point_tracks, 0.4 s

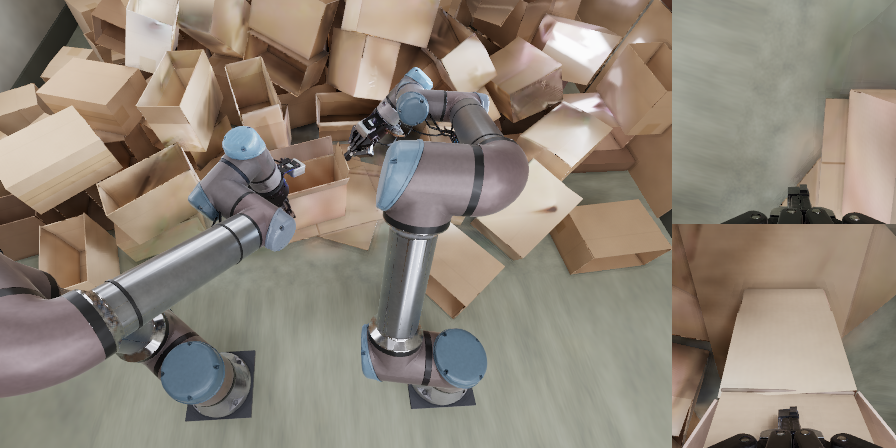R 36 -213 1117, -63 57 54, 30 81 -50, 0. L -126 -25 977, 21 45 87, -31 -81 50, 0. Camera 1119, -1 -52 -86
0: (373.4, 129.5, 1.052)
1: (346.5, 154.3, 1.122)
2: (348.5, 158.8, 1.112)
10: (274.7, 191.9, 0.873)
11: (289.5, 212.0, 0.982)
12: (291.3, 217.9, 0.972)

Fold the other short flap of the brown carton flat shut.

0: (367.8, 130.3, 1.046)
1: (341.0, 155.2, 1.115)
2: (343.0, 159.8, 1.105)
10: (281.1, 188.1, 0.900)
11: (294.9, 208.0, 1.009)
12: (296.7, 213.6, 0.999)
